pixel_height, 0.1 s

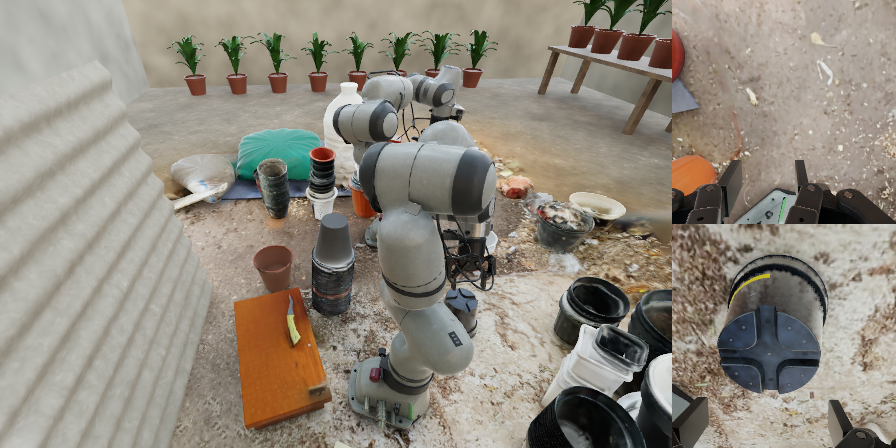R 404 759 681, 2 92 -39, 100 0 4, 88. L 427 604 1337, 1 100 6, 78 3 -62, 43. Camera 932, 0 60 80, 100 0 0

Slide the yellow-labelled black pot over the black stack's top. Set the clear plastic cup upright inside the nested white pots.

R468289174 L409148333499459499501
